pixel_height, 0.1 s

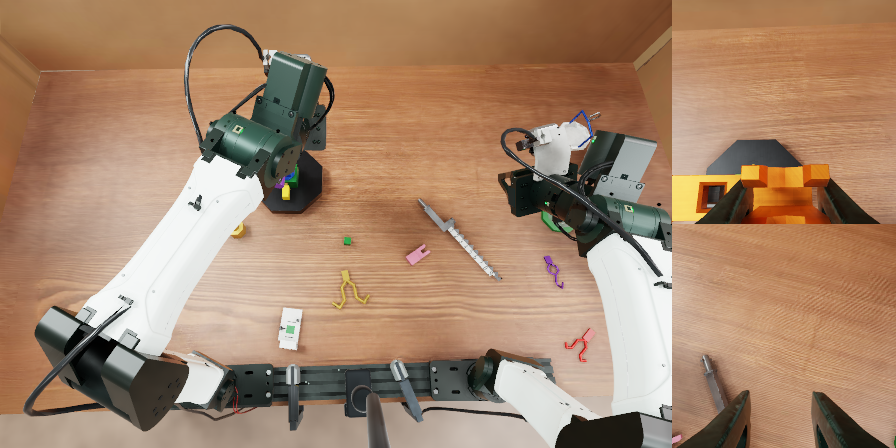R 306 588 286, -18 75 64, 97 1 26, 30. L -67 522 364, 2 71 70, 100 -1 -2, 32. Camera 785, -1 95 32, 100 1 0

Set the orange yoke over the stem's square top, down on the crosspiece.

R512177197500500500501 L297118263500499501487
